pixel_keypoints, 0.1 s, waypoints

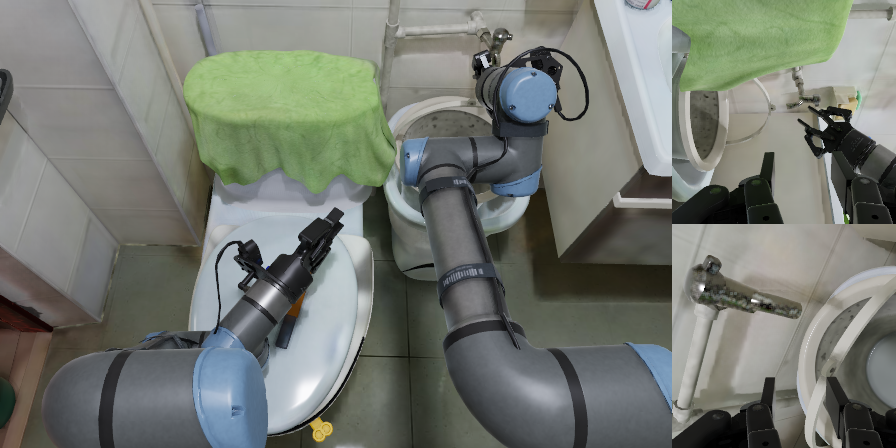R 293 -277 1051, 5 -30 95, 38 89 26, 37. L 0 -6 959, 60 -71 37, 0 -47 -89, 40. Camera 1523, 0 -47 -88

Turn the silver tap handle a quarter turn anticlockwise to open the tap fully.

R638248470635234475656271458 L460567500500482497500507502
